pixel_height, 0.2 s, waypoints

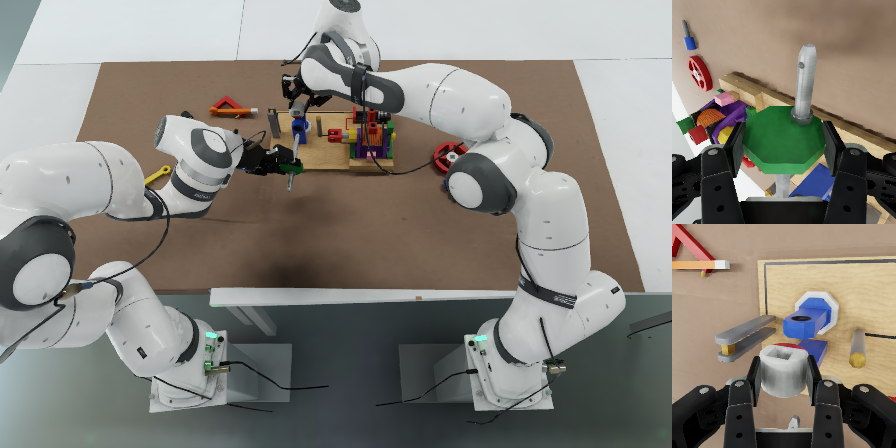R -123 903 777, -39 92 1, 92 39 -3, 40. L -140 930 598, 69 70 19, -72 69 7, 61. Camera 1049, -2 91 42, 100 2 0

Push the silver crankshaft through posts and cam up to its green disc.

R298106146500500500460 L292162111501492497459
